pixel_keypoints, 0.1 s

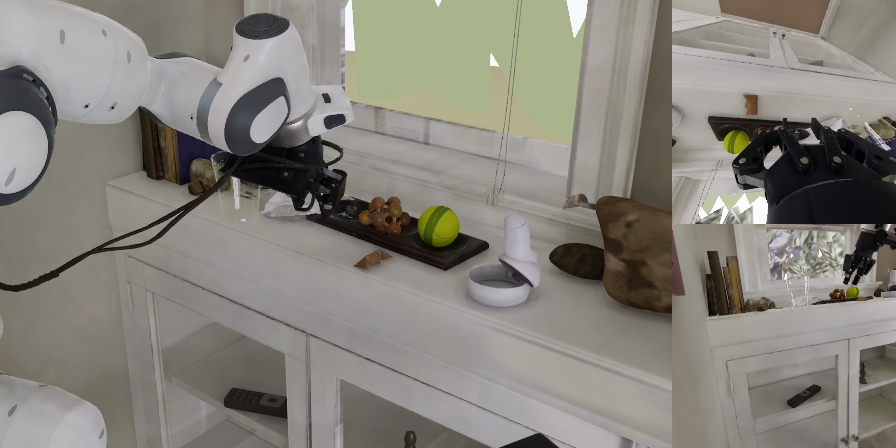R -36 -26 1282, 16 64 75, -86 -28 42, 47. Camera 550, 0 -92 -38

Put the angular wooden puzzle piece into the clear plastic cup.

R490382512516490494479471500
